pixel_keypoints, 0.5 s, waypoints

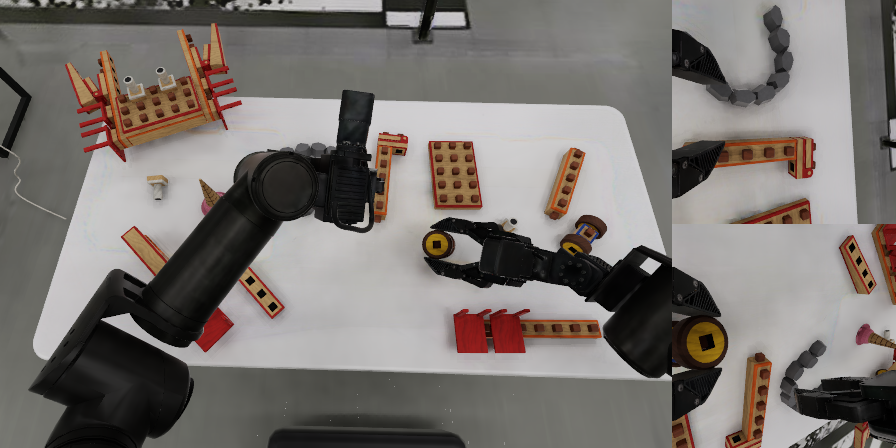R 176 36 702, -61 -13 78, 20 -98 -1, 51. L 31 -79 736, 7 -12 99, 99 12 -5, 57. Camera 740, 0 -39 -92

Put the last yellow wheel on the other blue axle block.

R658546494611539523608517513 L514439500536440500497434500
